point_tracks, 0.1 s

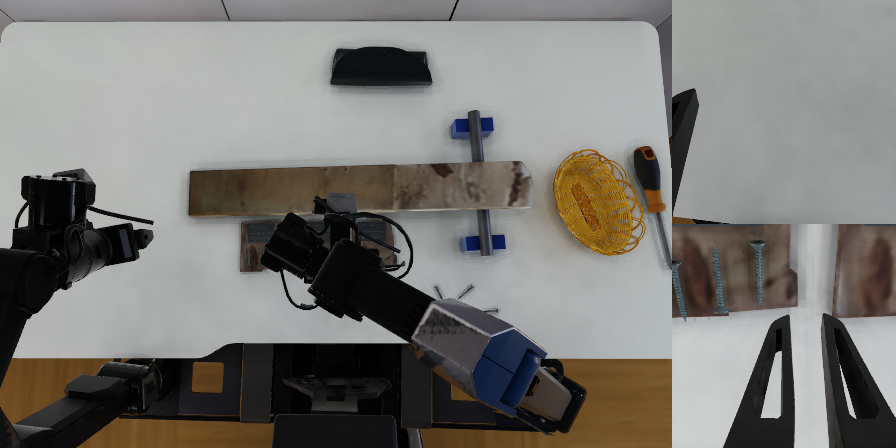R 9 56 781, 2 -6 100, 100 0 -2, 15. L -322 25 724, -4 -11 99, 98 -18 2, 94. Camera 840, 0 -14 -99
0: (341.4, 270.9, 0.661)
1: (330.6, 259.4, 0.781)
2: (352.9, 259.4, 0.780)
10: (76.1, 255.5, 0.605)
11: (154.1, 234.1, 0.725)
12: (76.5, 248.1, 0.723)

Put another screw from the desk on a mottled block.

0: (345.7, 270.7, 0.650)
1: (332.7, 258.3, 0.769)
2: (356.3, 258.3, 0.769)
10: (76.1, 255.5, 0.605)
11: (154.4, 234.1, 0.726)
12: (76.3, 248.2, 0.723)
